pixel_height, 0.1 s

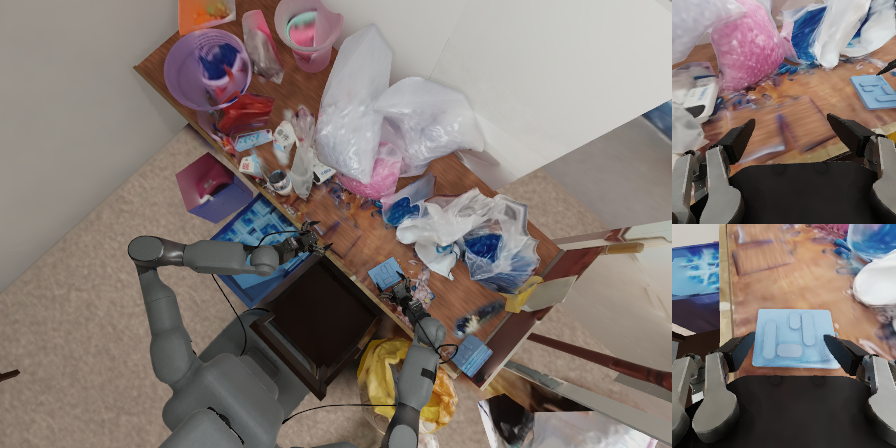R 213 1405 -12, -36 72 60, 86 0 51, 94. L -30 1320 161, 66 64 39, 51 0 -86, 93. Camera 1436, 1 99 15, 100 -1 0

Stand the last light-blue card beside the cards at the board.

R386277032501500500501 L326233114500500501501
